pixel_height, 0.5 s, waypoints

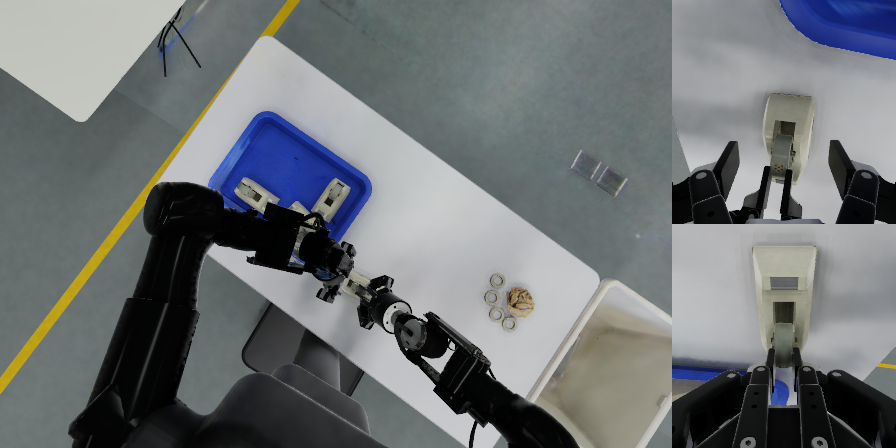R 66 918 -138, -38 91 19, -44 0 -90, 18. L 19 910 -106, 23 92 -30, 44 18 88, 71. Camera 1003, 0 100 3, 100 0 0

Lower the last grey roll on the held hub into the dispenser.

R363291080500500500482 L348281084500500500501
